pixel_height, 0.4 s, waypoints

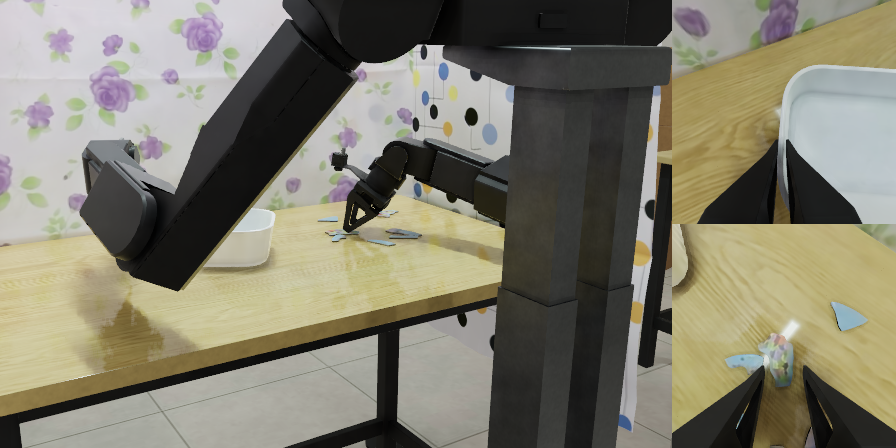R 33 360 1377, -52 83 17, 30 0 95, 44. L -350 319 1197, -7 78 62, 99 0 11, 8. Camera 381, 0 25 97, 100 0 0

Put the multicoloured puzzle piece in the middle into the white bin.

R351232003499499499501 L129226062500500500494
